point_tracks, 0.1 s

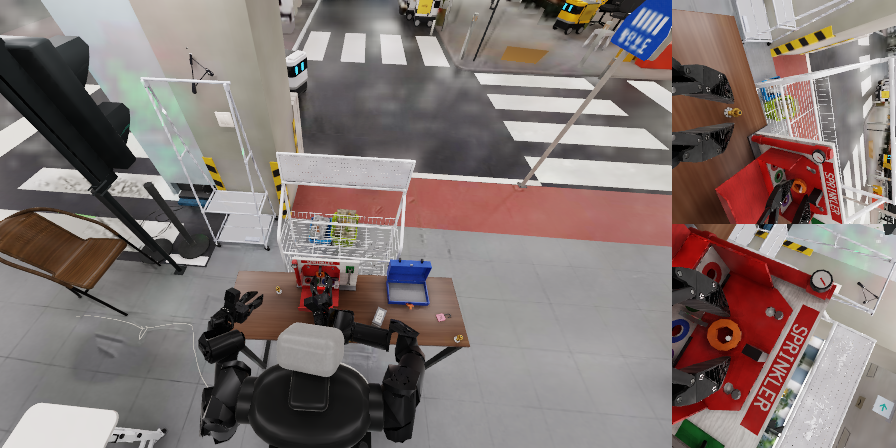R -76 252 1264, -10 -73 68, 89 -37 -26, 53. L -349 320 1157, 34 -23 91, 91 33 -25, 26. Camera 1357, 1 -62 -79
0: (322.1, 297.4, 1.182)
1: (314.2, 277.3, 1.273)
2: (327.1, 272.7, 1.254)
10: (240.8, 308.7, 1.048)
11: (263.0, 296.8, 1.152)
12: (254.6, 292.7, 1.163)

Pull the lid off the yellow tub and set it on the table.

0: (322.1, 297.4, 1.182)
1: (314.0, 277.4, 1.273)
2: (327.2, 272.6, 1.254)
10: (240.8, 308.8, 1.048)
11: (263.0, 296.8, 1.152)
12: (254.6, 292.7, 1.163)
